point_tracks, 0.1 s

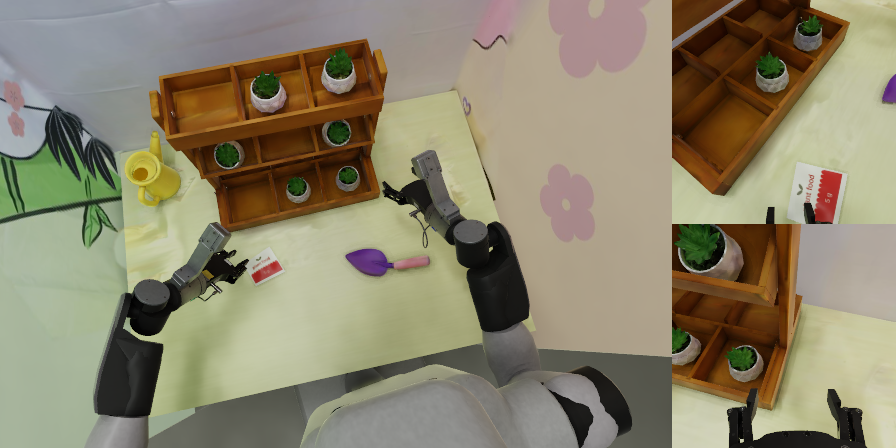R 153 -104 905, -38 -54 75, 89 -44 13, 70. L -235 83 924, 38 -24 89, 77 62 -16, 31. Camera 993, 0 -28 -96
0: (430.2, 205.1, 0.815)
1: (384.5, 187.7, 0.900)
2: (418.0, 171.3, 0.911)
10: (203.2, 277.3, 0.817)
11: (245.3, 265.5, 0.921)
12: (229.8, 252.1, 0.928)

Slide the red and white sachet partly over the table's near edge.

10: (202.9, 276.2, 0.819)
11: (245.1, 266.1, 0.923)
12: (230.5, 252.4, 0.931)
